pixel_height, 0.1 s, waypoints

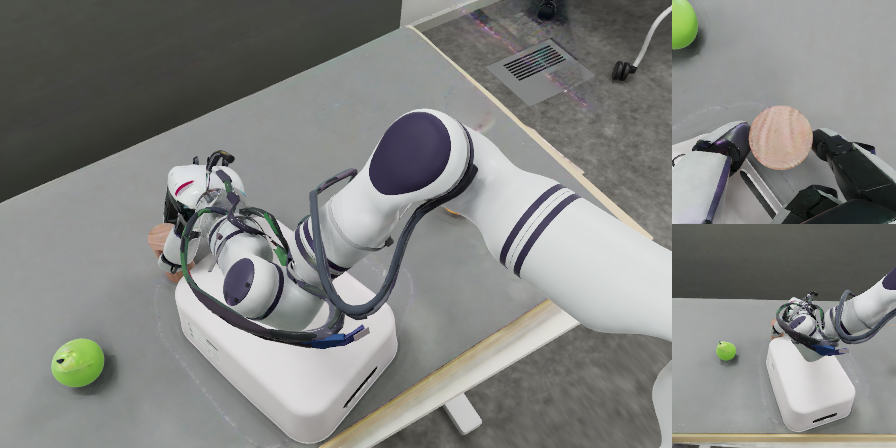R -241 677 414, -45 89 -9, -18 1 98, 43, tips 30 35 154, 28 104 159, 2 70 89, -17 70 84, -36 71 81. Camera 753, -1 84 55, 100 1 0

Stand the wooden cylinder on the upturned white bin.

R170240085500499500479
